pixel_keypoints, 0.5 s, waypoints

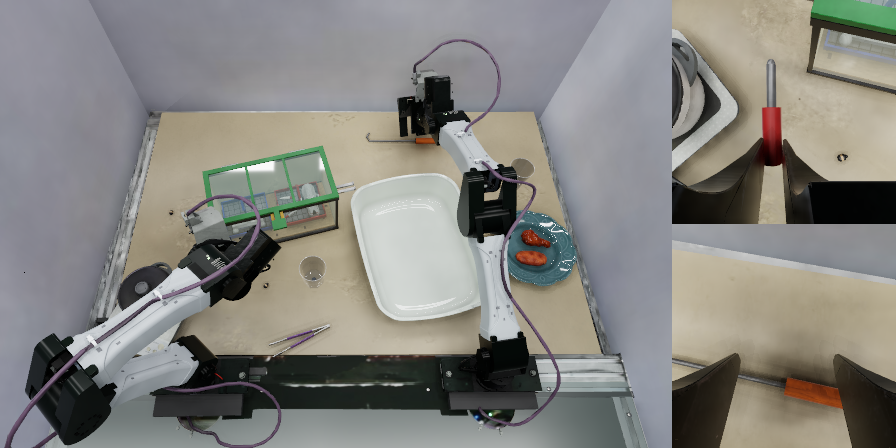R 221 -277 1202, -14 -36 92, 98 -15 9, 77. L -249 91 906, -46 -22 86, 85 -40 35, 14. Camera 976, 0 -47 -88

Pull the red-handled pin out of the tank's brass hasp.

R593359492560352492597344493 L405597573394569561385576568
